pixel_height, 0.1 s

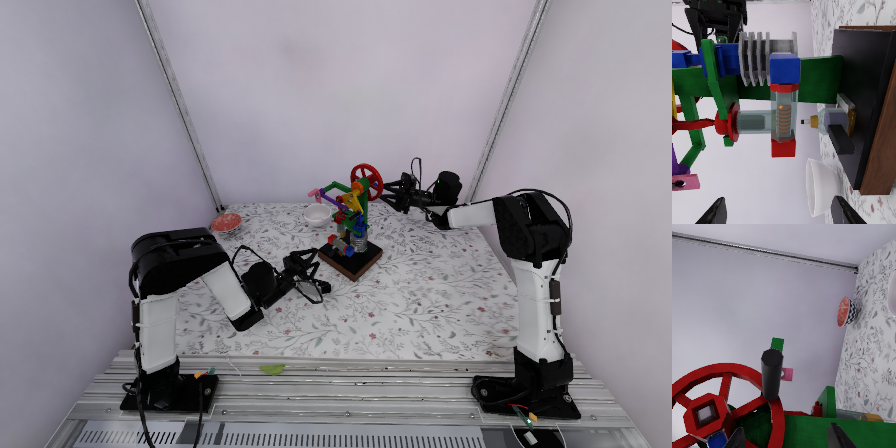R 148 421 674, -96 -7 28, -3 99 16, 44. L -73 538 494, 67 1 74, -1 100 0, 57. Camera 666, -1 64 77, 100 2 0

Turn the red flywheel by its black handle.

R383188255490497505499 L315258128500500500501
